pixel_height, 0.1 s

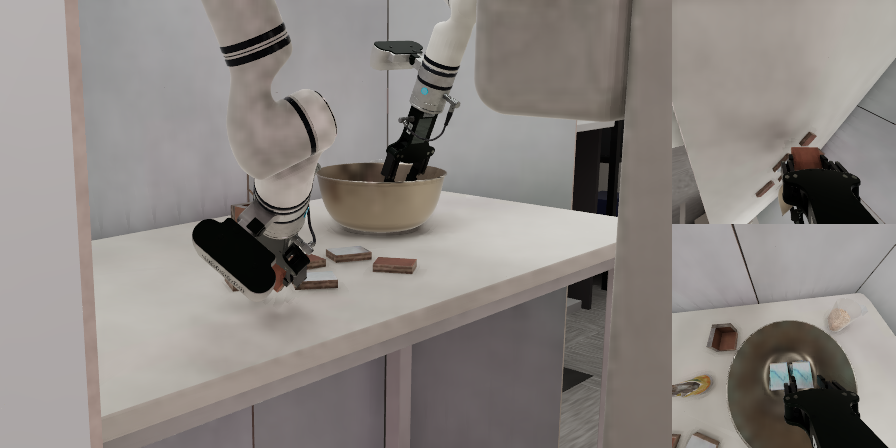R 109 244 1524, -26 91 31, 77 0 64, 46. L -77 272 1076, -11 57 82, -74 -59 31, 55. Camera 326, 0 21 98, 100 0 0

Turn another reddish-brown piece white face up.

R401178082500500500499 L273260052510473460494
